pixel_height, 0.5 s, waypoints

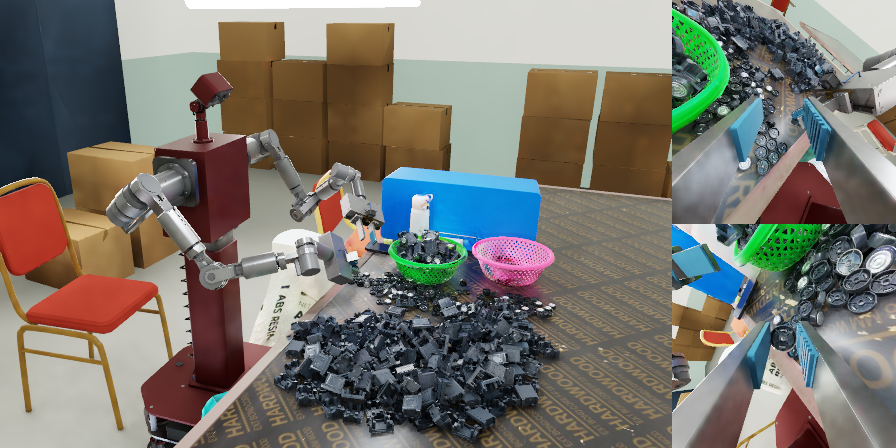R 59 786 1748, 49 55 68, 22 68 -70, 23. L 105 718 1830, 12 44 -89, -83 -44 -33, 36. Camera 863, 0 34 94, 100 0 0

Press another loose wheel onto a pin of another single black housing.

R356262099564542556477 L356252119479507523501
